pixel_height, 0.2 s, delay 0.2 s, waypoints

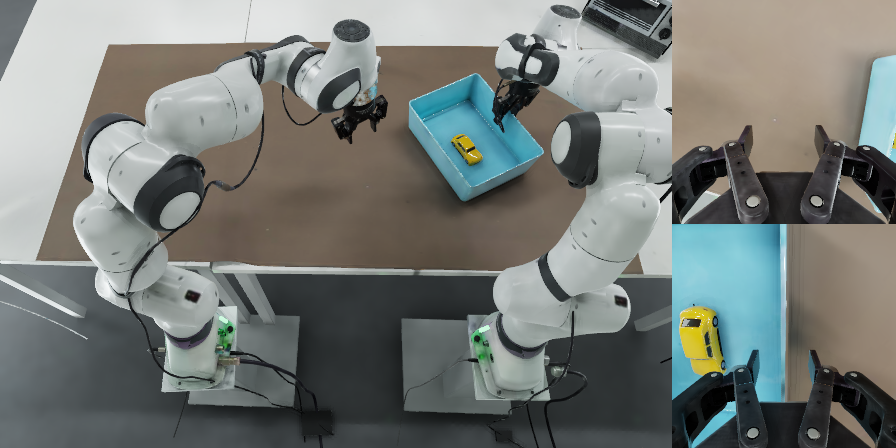R 471 1080 860, -10 99 -8, 88 13 45, 52. L 53 971 725, 9 99 5, 89 -11 45, 65. Camera 1152, -1 90 44, 100 1 0

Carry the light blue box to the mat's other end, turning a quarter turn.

R505118072503500499459 L362134182500500500499
